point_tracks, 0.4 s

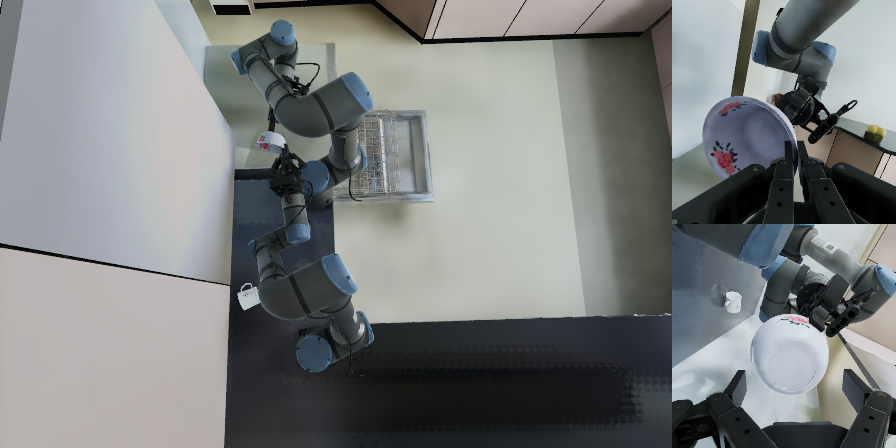R -209 -329 1348, -13 98 -13, 42 -6 -90, 87. L -172 -256 1327, -17 -96 21, 95 -22 -22, 6. Camera 2418, 0 -20 -98
0: (279.8, 94.8, 1.363)
1: (270.5, 132.1, 1.396)
2: (279.3, 123.2, 1.299)
10: (290.1, 181.6, 1.302)
11: (288.4, 147.1, 1.324)
12: (281.3, 149.1, 1.330)

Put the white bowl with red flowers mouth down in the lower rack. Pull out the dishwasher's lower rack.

0: (279.3, 98.7, 1.360)
1: (269.6, 136.0, 1.394)
2: (278.4, 127.7, 1.297)
10: (290.2, 181.6, 1.302)
11: (287.6, 147.3, 1.325)
12: (282.2, 148.9, 1.329)
